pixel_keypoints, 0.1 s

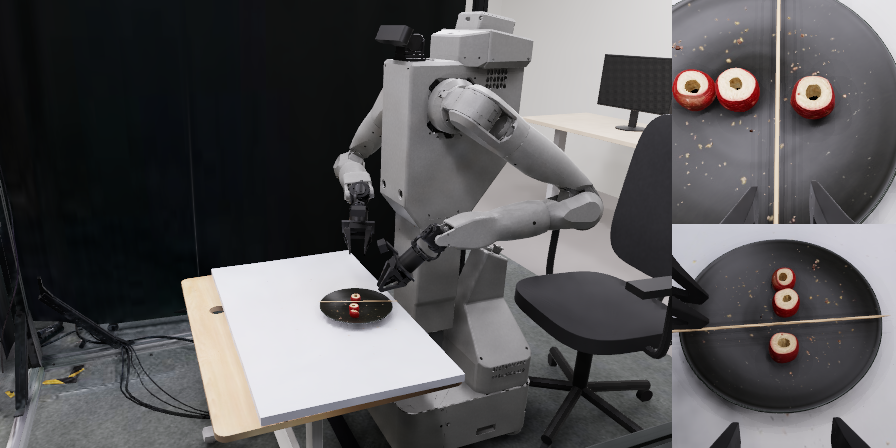R 65 83 1667, -5 85 -53, -100 -3 6, 41. L 132 179 1579, -71 67 22, -2 -33 94, 23. Camera 780, 0 -94 -34

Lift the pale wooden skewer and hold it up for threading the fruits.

R522491500530541500512540500 L576552500545587503546598497
